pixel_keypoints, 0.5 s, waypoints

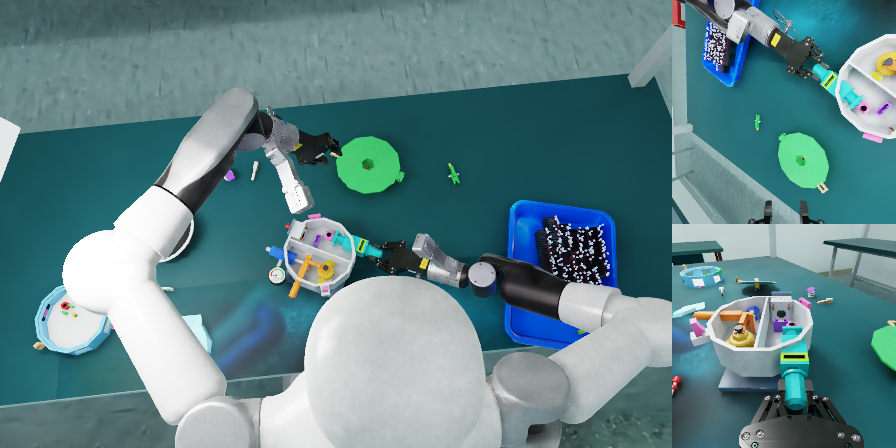R 100 71 1229, -89 -22 40, 37 -87 33, 22. L -14 -148 1087, 58 12 81, -76 43 48, 32. Camera 1260, -1 -36 -93

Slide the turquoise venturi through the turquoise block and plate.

R586562501535558499543527503 L458377500484407501504388499
